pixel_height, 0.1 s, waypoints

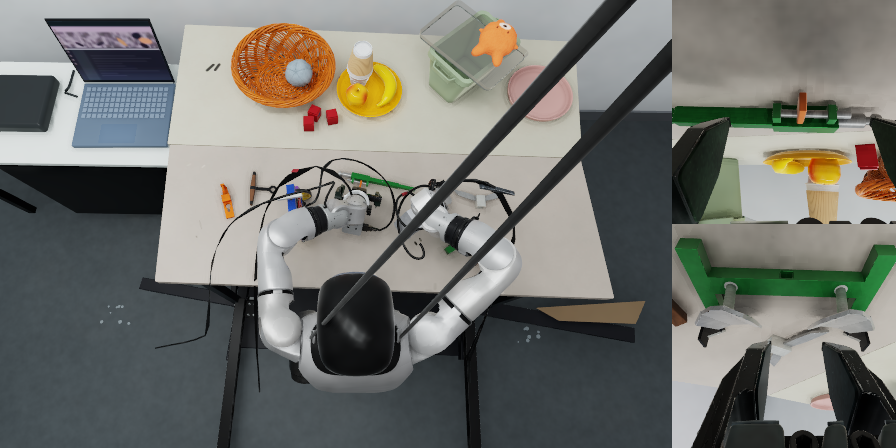R 257 951 342, 43 87 25, -50 0 86, 31. L 70 1012 419, 14 77 62, -98 0 22, 81. Camera 1046, 1 95 31, 100 -1 0

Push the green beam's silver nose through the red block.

R440212095500500500501 L360191035501501503501
